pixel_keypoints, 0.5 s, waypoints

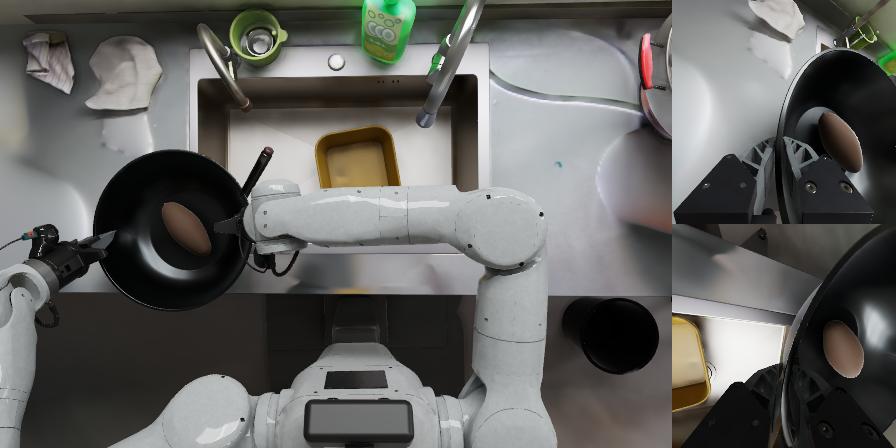R -171 -4 966, -35 4 94, -93 10 -35, 6. L -450 23 981, 34 -44 84, 90 -11 -42, 6. Camera 1243, -4 -1 -100

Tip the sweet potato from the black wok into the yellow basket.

R473498494459499493449500495 L269555495318511497311511494
